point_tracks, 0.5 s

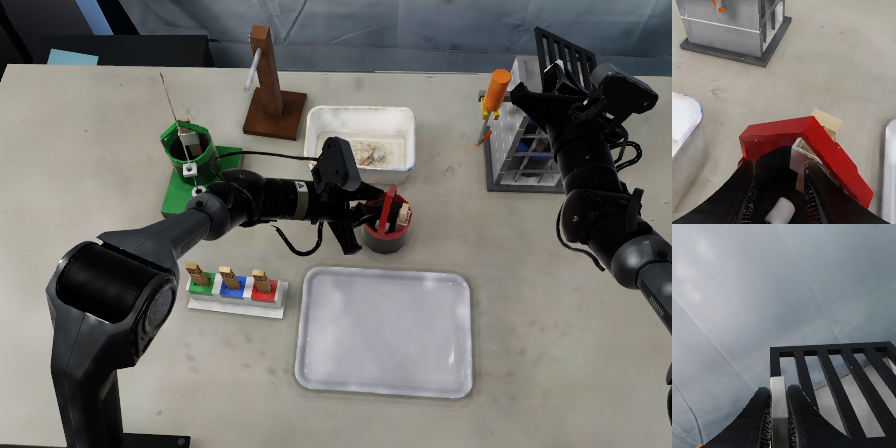R 288 -192 732, 2 -83 56, 90 26 35, 9. L 63 -31 858, 85 2 53, 25 87 -43, 26. Camera 850, -3 -44 -90
0: (578.4, 145.6, 0.665)
1: (549.8, 72.0, 0.727)
2: (566.6, 79.8, 0.737)
10: (308.3, 200.3, 0.795)
11: (381.8, 216.5, 0.848)
12: (373.3, 190.6, 0.868)

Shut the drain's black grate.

0: (548.6, 156.2, 0.691)
1: (523.9, 94.6, 0.768)
2: (542.9, 96.4, 0.768)
10: (308.3, 200.4, 0.795)
11: (381.9, 216.7, 0.848)
12: (373.2, 190.5, 0.868)
